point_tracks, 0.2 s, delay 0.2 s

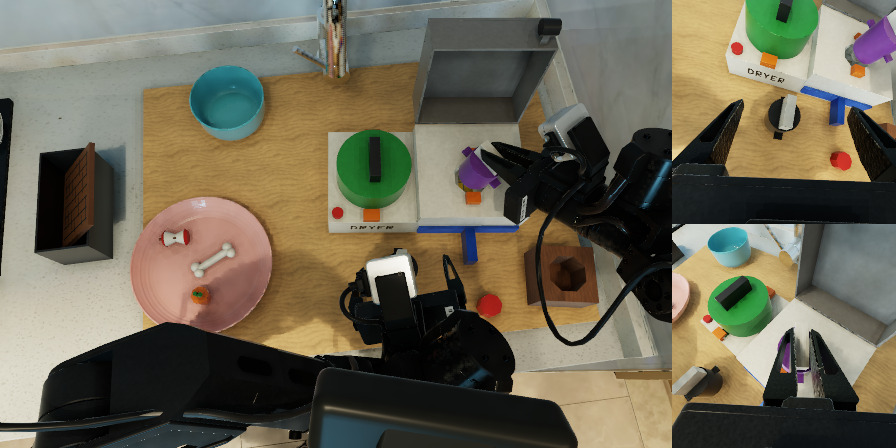R 194 -83 589, -59 -53 61, 78 -57 25, 12. L 81 59 578, 3 -63 77, 95 -21 -21, 92. Camera 702, 0 -30 -95
0: (583.0, 206.0, 0.516)
1: (485.4, 163.1, 0.585)
2: (503.7, 149.1, 0.593)
10: (413.5, 358.7, 0.485)
11: (451.1, 264.3, 0.566)
12: (358.8, 282.1, 0.589)

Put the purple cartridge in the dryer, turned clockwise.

0: (582.9, 205.9, 0.516)
1: (488.9, 160.3, 0.587)
2: (500.3, 151.6, 0.592)
10: (420.8, 366.1, 0.495)
11: (453.7, 276.3, 0.583)
12: (360.6, 283.5, 0.590)
